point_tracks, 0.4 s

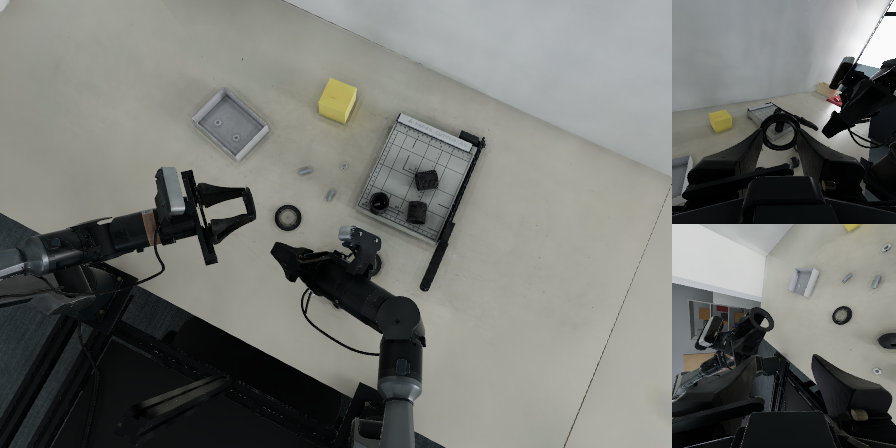R -67 49 868, -72 -39 58, 53 24 81, 69. L -155 -30 885, 93 -24 26, 33 87 -37, 42. Camera 1101, 0 -19 -98
0: (349.1, 289.0, 0.799)
1: (277.3, 249.2, 0.832)
2: (310.2, 259.8, 0.904)
10: (166.9, 223.6, 0.853)
11: (246.6, 222.1, 0.873)
12: (236.4, 189.6, 0.896)

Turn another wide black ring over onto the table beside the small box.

0: (361.0, 284.9, 0.837)
1: (296.2, 250.5, 0.892)
2: (335.4, 256.5, 0.953)
10: (179.1, 205.3, 0.870)
11: (252.8, 195.6, 0.918)
12: (240.3, 172.7, 0.933)
